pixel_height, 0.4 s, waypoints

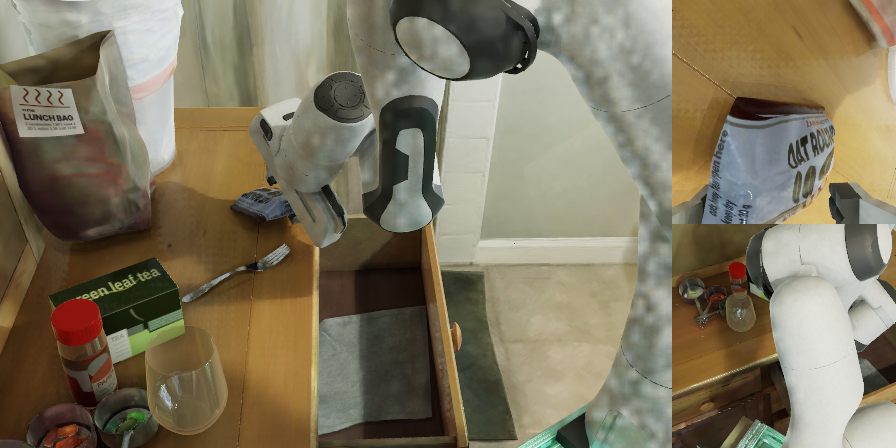R -74 714 980, -30 84 45, -50 -55 67, 53. Camera 757, 0 61 79, 100 0 0

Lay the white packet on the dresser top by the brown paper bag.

R290198044497502500501
